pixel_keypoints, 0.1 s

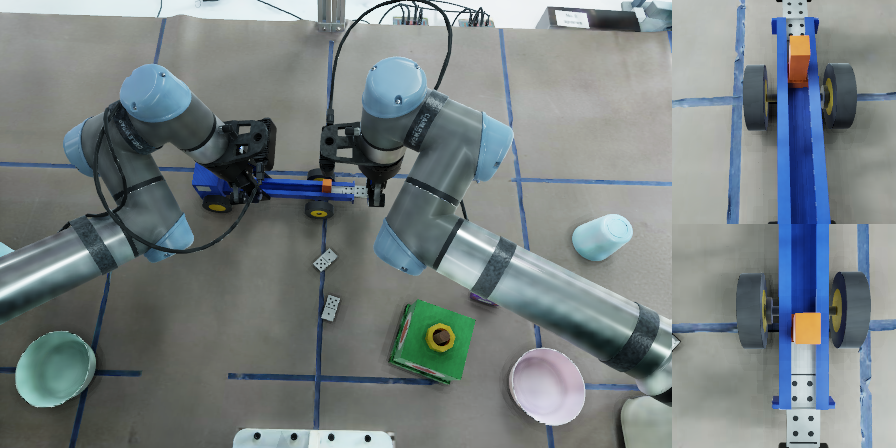R 71 -63 826, -1 34 94, 5 -94 34, 22. L -139 -70 840, 33 33 88, -4 94 -34, 33. Camera 807, 1 -35 -94

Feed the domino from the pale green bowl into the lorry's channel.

R541405502535457506535443497 L395403500428453507429439493
